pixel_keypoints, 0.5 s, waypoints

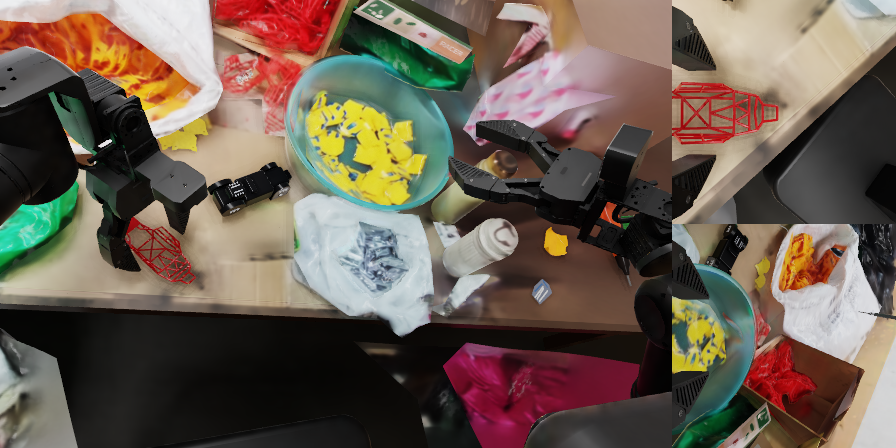R 184 -109 665, -75 -43 50, 62 -72 31, 68. L -268 34 701, -7 60 80, -58 63 -53, 79. Camera 727, 33 -41 -85

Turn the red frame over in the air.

R711434500613415501644357499 L301458505314548530330525480
